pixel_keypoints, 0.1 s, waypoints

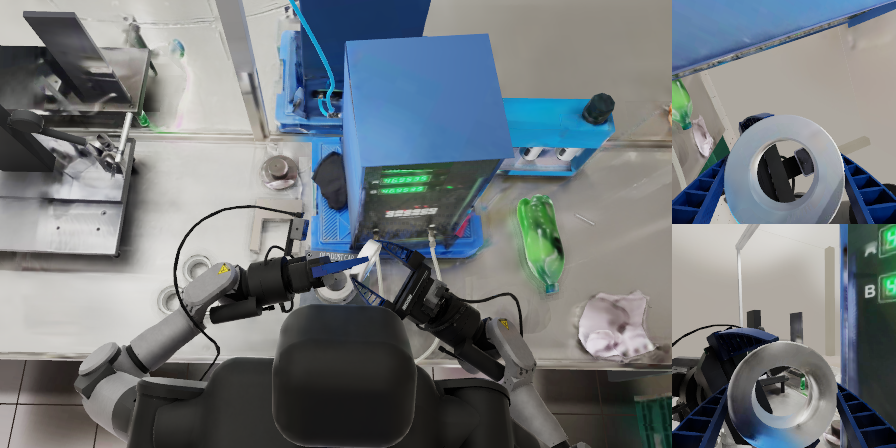R 60 74 1035, -81 -57 -12, 52 -80 30, 81. L 56 71 1033, 96 -22 -18, -19 -5 -98, 84. Camera 1268, 0 -34 -94

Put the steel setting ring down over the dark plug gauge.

R582610500520588502543530499 L469575500525557506533555491
